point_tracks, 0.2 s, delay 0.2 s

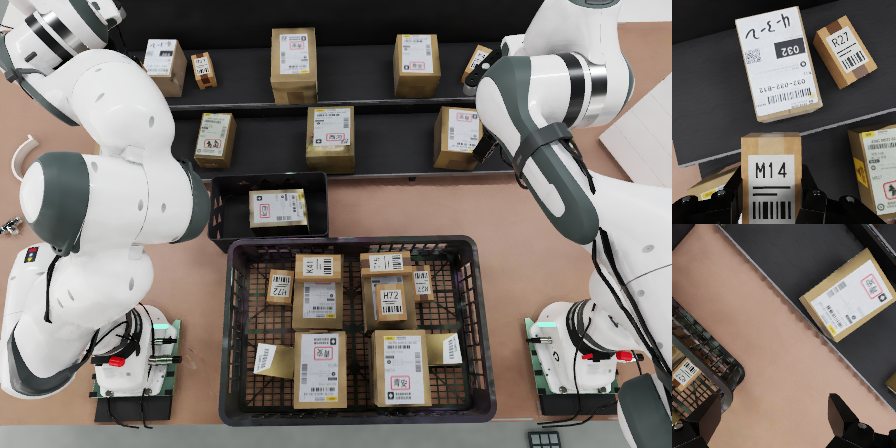R 313 -160 810, 1 34 94, 68 -69 25, 89. L -502 -357 973, 5 14 99, 97 21 -8, 45. Camera 1040, -1 -34 -94
0: (515.1, 108.8, 0.698)
1: (475.0, 162.8, 0.797)
2: (506.1, 128.1, 0.824)
10: (97.9, 48.7, 0.854)
11: (141.9, 79.5, 0.970)
12: (117.2, 74.6, 0.976)

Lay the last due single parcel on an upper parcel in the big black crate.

0: (515.1, 108.8, 0.698)
1: (474.8, 162.9, 0.797)
2: (506.2, 128.0, 0.824)
10: (136.7, 100.6, 0.824)
11: (168.4, 125.8, 0.942)
12: (158.4, 124.5, 0.943)
